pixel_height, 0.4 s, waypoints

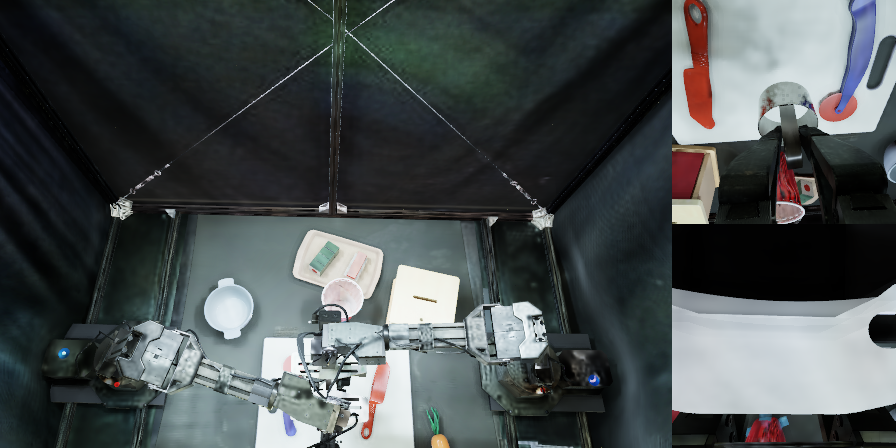R 9 1083 152, -1 98 -20, -100 -1 0, 35. L 11 1088 124, -1 98 21, -100 -1 1, 9. Camera 1225, 2 90 44, 100 -2 0

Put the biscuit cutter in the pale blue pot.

R346363152503499499528 L327397138500499500491
